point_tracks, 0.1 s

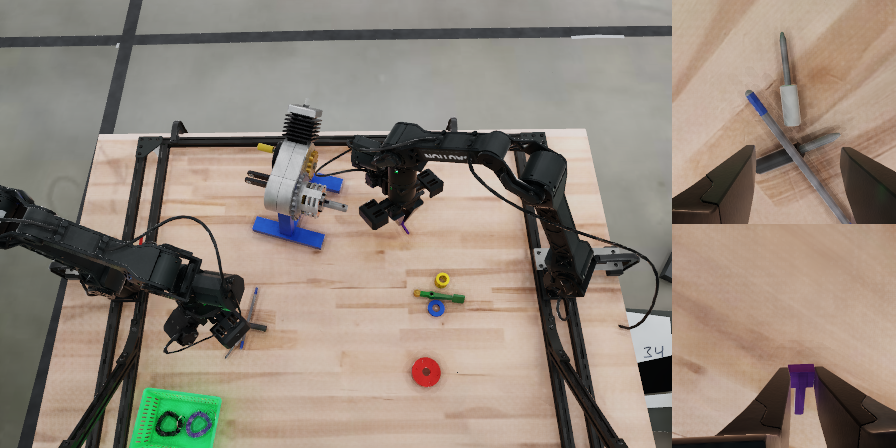R 147 -9 1091, 9 60 79, 84 -47 26, 11. L -220 199 987, 25 56 79, -69 -46 56, 39. Camera 1053, -3 -38 -92
0: (402.6, 184.2, 0.996)
1: (395.8, 223.3, 1.087)
2: (407.1, 216.7, 1.095)
10: (198.9, 295.9, 0.892)
11: (219.0, 314.3, 1.003)
12: (235.5, 330.9, 0.970)

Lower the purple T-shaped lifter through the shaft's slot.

0: (425.3, 172.0, 0.987)
1: (404.9, 203.5, 1.088)
2: (410.7, 198.6, 1.096)
10: (198.9, 295.8, 0.892)
11: (219.0, 314.2, 1.003)
12: (235.5, 330.7, 0.970)
